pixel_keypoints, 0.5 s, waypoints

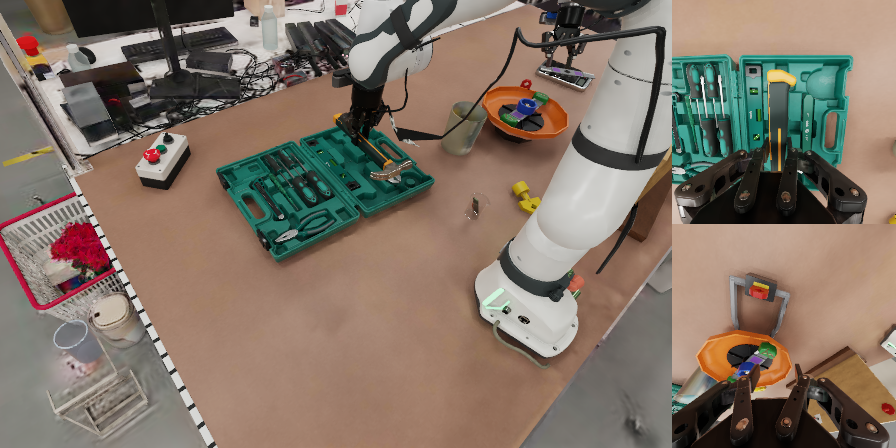R 734 -524 1262, -7 95 31, 100 8 -2, 59. L 64 -232 1031, -9 64 76, 82 -39 42, 30. Camera 757, 8 -64 -76

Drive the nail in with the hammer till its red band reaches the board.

R720209544695263545721269540 L529312499527370494520373506
